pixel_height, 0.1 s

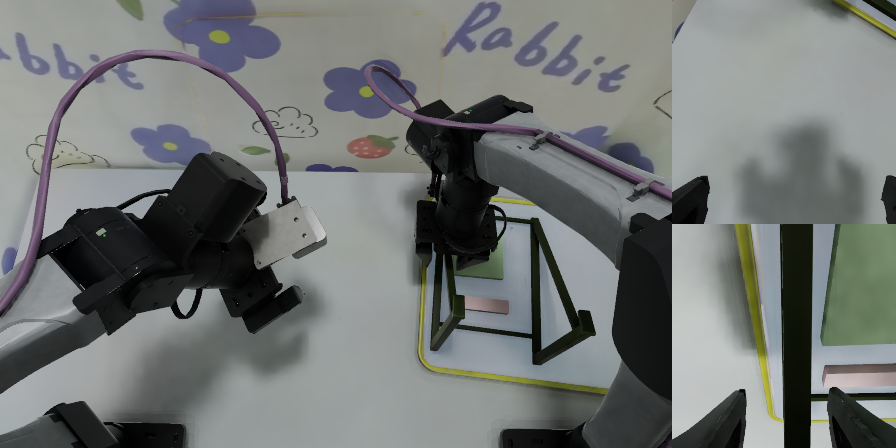R 143 653 202, -3 96 -29, 99 -1 -12, 42. L -78 557 167, 42 88 22, 46 0 -89, 89. Camera 715, -1 93 37, 100 2 0

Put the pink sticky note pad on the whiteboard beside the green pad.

R444260069501500500501 L279265158500500500501
